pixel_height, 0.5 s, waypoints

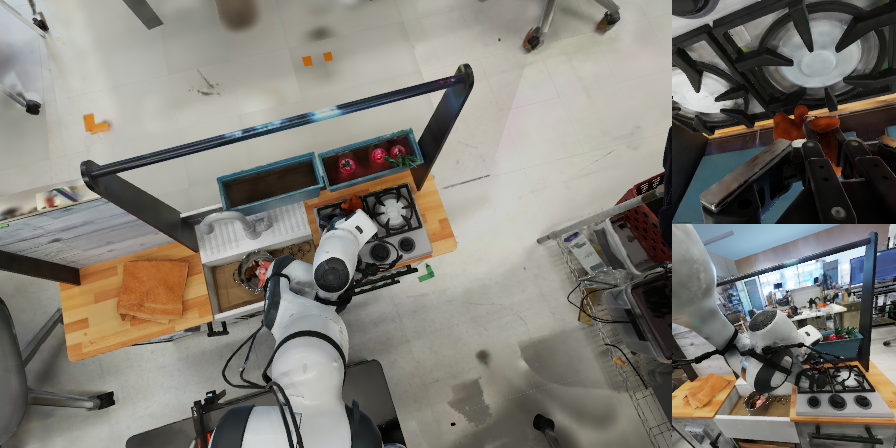R 26 1033 287, 11 80 58, -99 5 11, 16. Camera 1232, 0 97 24, 100 0 0

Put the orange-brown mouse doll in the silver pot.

R277253184470556519485
